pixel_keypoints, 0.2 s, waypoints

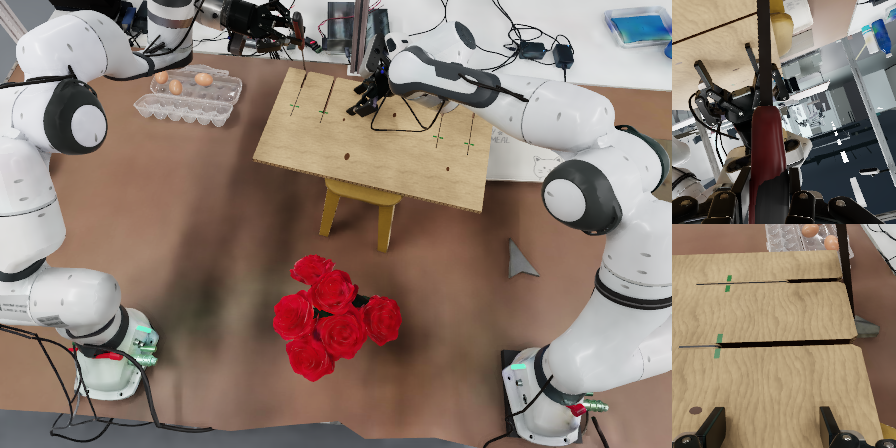R 48 -324 1206, -63 18 76, 27 -86 43, 71. L -91 -454 1099, 96 27 9, 26 -96 11, 30. Camera 1196, 2 -44 -90

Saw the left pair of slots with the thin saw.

R549294513514340512521305510 L413200495462216491461227493
